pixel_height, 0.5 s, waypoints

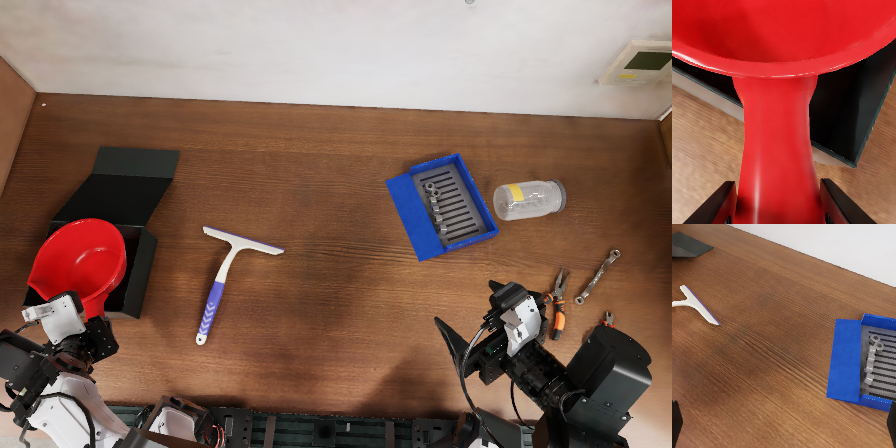R 193 601 122, -47 45 76, 85 -1 53, 95. L -439 800 124, -21 80 56, 90 -6 43, 38. Camera 901, 1 92 38, 100 -1 0

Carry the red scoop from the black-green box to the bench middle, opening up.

R475299307493506504500 L084322138501500502462
